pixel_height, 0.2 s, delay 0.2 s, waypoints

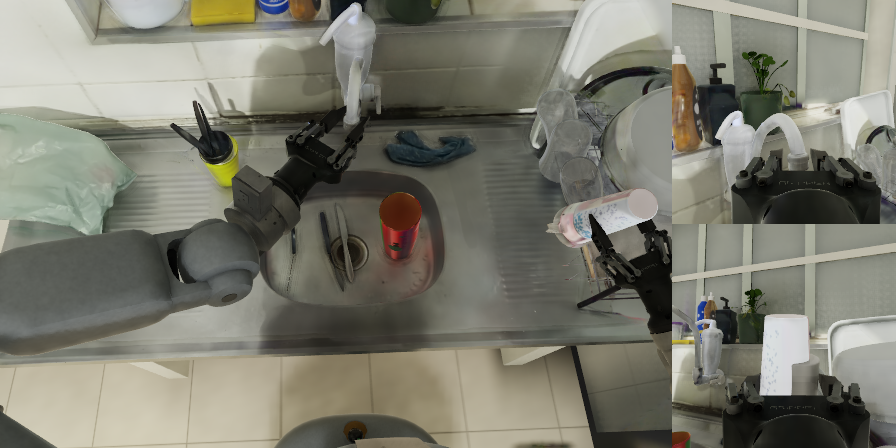R 437 694 335, -37 -15 92, 93 -1 37, 68. L 29 585 439, 58 11 81, 81 0 -58, 34. Camera 955, 0 91 41, 100 0 0

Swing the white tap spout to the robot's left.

R609212259499500499486 L355116370500500500499
